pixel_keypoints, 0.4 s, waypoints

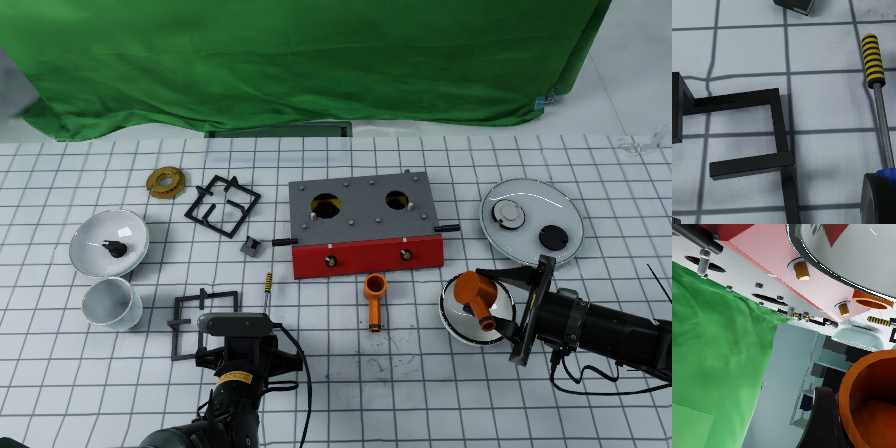R 200 96 599, -81 -21 55, -37 91 -19, 48. L -113 159 653, 3 -32 95, 100 4 -2, 14. Camera 676, 0 -49 -87

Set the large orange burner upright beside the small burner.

R739647500645591493641616507 L407739525432661520419660519
